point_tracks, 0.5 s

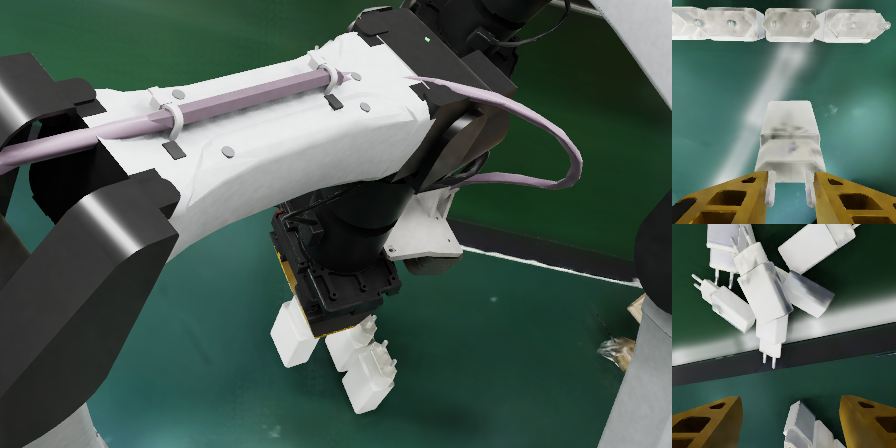R 75 -132 794, -41 34 84, 83 52 19, 48. L -18 56 664, -25 54 80, 39 81 -43, 21. Camera 704, 27 -55 -79
0: (491.5, 7.3, 0.693)
1: (387.3, 58.8, 0.787)
2: (447.5, 100.0, 0.801)
10: (353.7, 210.5, 0.568)
11: (322.5, 320.5, 0.656)
12: (302.1, 274.8, 0.673)

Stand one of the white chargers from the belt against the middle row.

0: (468.9, -4.4, 0.705)
1: (387.8, 60.4, 0.810)
2: (457.3, 79.4, 0.820)
10: (353.8, 225.1, 0.584)
11: (312.4, 320.0, 0.674)
12: (303.1, 298.0, 0.683)
